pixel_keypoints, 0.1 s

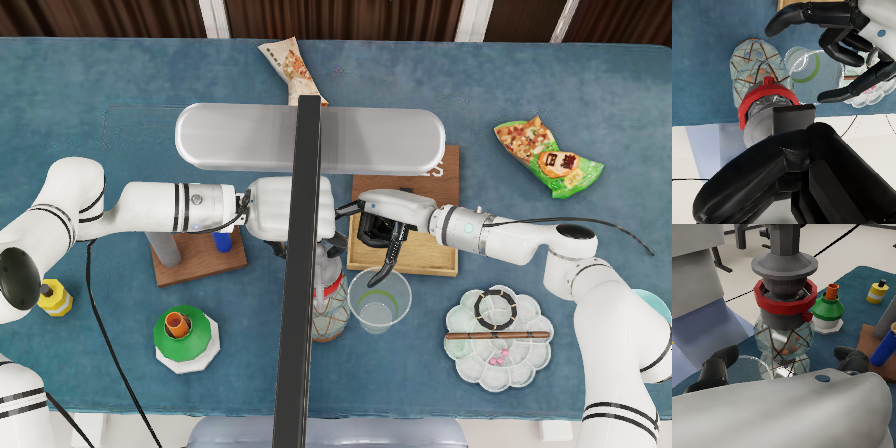R 18 50 1123, -66 74 13, -68 -67 31, 97, tips -2 75 139, -10 161 145, -18 70 92, -34 75 80, -51 77 69. L -25 42 1016, 24 62 75, 97 -16 -17, 24, tips -2 98 117, 17 122 145, 20 69 88, 37 74 78, 53 77 69. Camera 1209, 0 -42 -91

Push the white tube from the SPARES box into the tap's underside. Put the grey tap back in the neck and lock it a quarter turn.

R568460500541595499483509501t500501500i500499500 L456463506491548506471553504t500500500i500500500
